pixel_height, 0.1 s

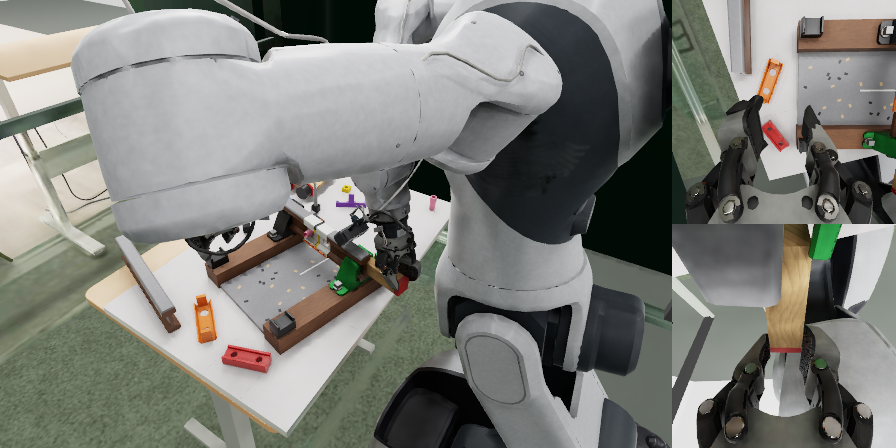R 129 596 612, 18 96 -19, 71 1 71, 32. L -214 482 592, -33 87 37, 75 0 67, 37. Camera 698, 0 60 80, 100 0 0

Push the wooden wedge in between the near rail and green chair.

R398280102500500500468 L214242216500500500501
